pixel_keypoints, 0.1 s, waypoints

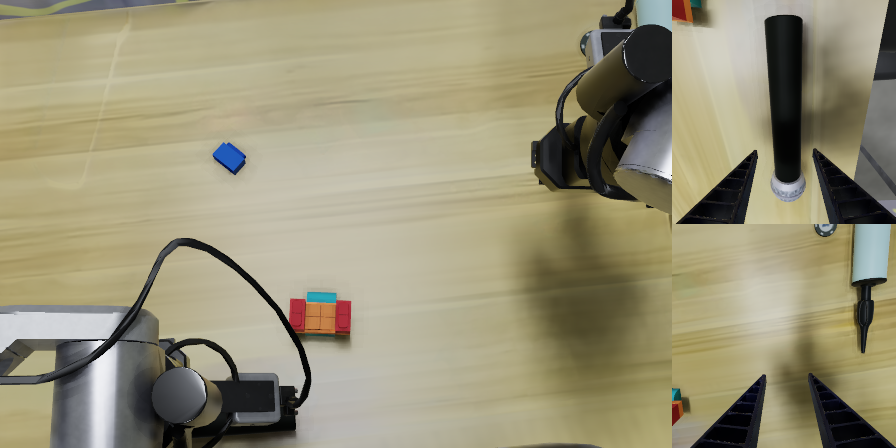R 232 -44 781, 0 2 100, 100 1 0, 44. L -160 188 801, 1 27 96, 7 96 -27, 57. Camera 892, 0 -27 -96

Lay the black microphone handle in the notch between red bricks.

R785416501706431501778433501 L306781501337852500336727501
